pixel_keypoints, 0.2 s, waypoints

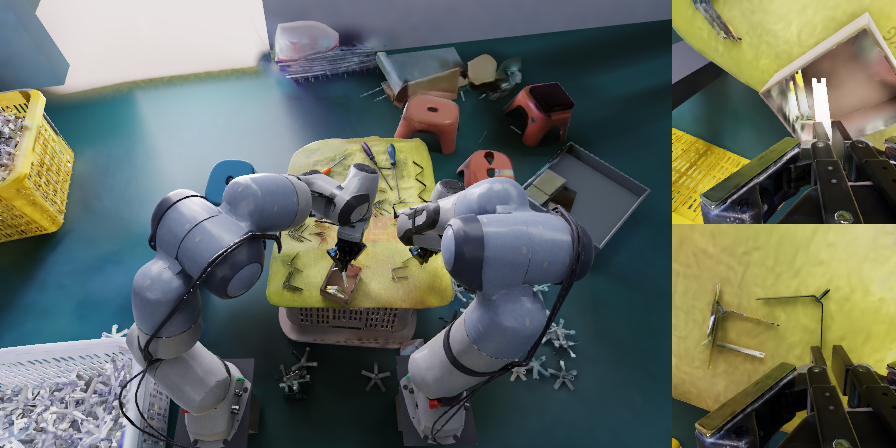R 285 117 1264, -4 62 78, 92 -27 27, 13. L 21 134 1184, -16 80 58, 83 -21 52, 10. Camera 1188, 0 -52 -85

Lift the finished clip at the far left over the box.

R594523502580557503592550505 L514523514510566510504569515
